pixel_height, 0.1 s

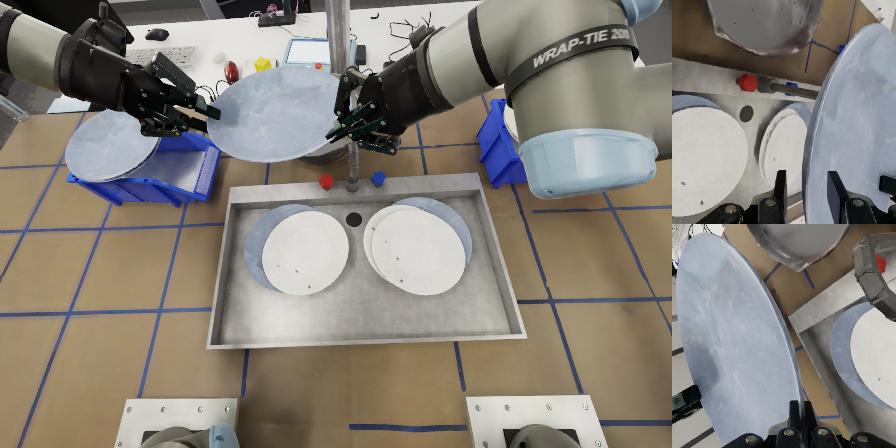R -19 320 296, -73 67 16, 56 71 -43, 5. L -228 322 339, 76 64 6, 62 -76 21, 31. Camera 687, -5 91 41, 100 6 0

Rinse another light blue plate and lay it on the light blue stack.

R336134367500500500496 L216122359500500500470
